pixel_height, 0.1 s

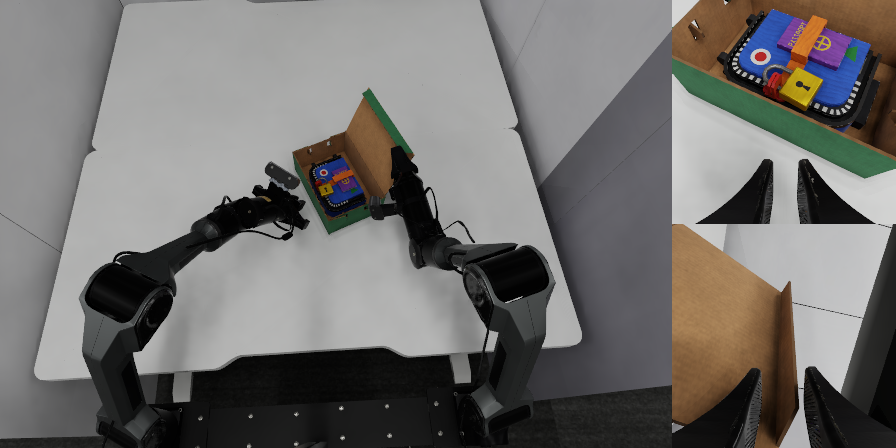R 126 735 520, -21 -5 98, -19 -98 -9, 22. L -93 842 467, 42 73 53, 78 1 -63, 13. Camera 939, 0 90 44, 100 1 0

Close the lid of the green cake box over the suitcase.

R400162210494500514499 L297203098500500500499
